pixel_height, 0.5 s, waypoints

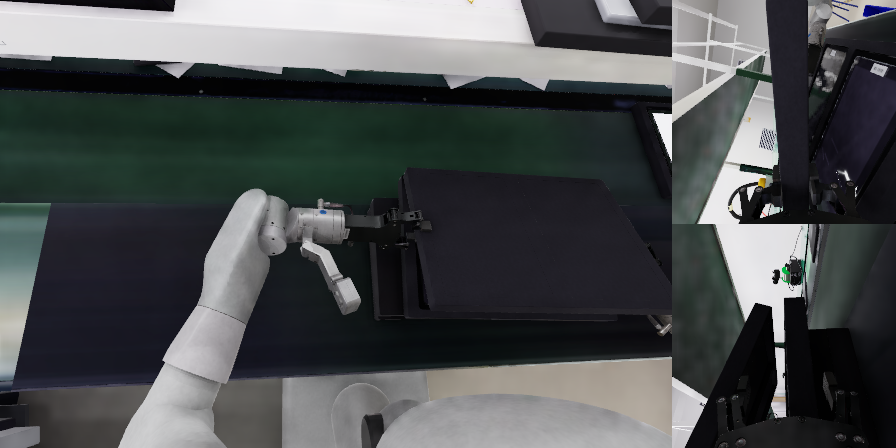R 656 647 205, -57 -4 82, 0 100 5, 70. L 205 567 195, 100 2 -1, -2 96 -29, 24. Camera 753, 10 94 34, 99 -11 0

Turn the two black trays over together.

R617247104499500501501 L416237159526501502476
